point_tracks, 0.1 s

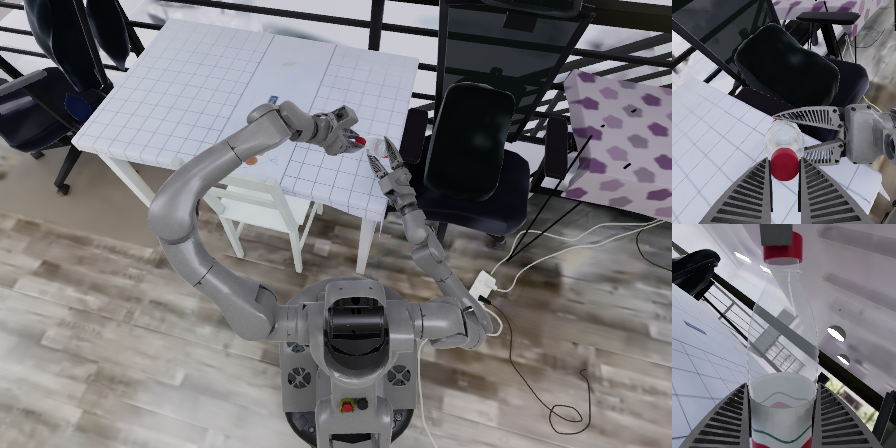R 144 -263 1204, -35 -88 33, 72 -47 -50, 66. L 66 -251 1085, 55 -6 83, 38 90 -19, 28. Camera 1053, -1 -47 -88
0: (392.4, 176.1, 1.165)
1: (368.5, 153.9, 1.226)
2: (388.3, 139.2, 1.183)
10: (336.1, 136.1, 0.985)
11: (360.6, 148.7, 1.080)
12: (354.4, 135.2, 1.089)

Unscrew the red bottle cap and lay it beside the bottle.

0: (392.4, 176.3, 1.168)
1: (373.0, 150.9, 1.219)
2: (383.6, 143.1, 1.196)
10: (334.7, 137.1, 0.989)
11: (357.7, 145.7, 1.087)
12: (353.9, 141.0, 1.093)
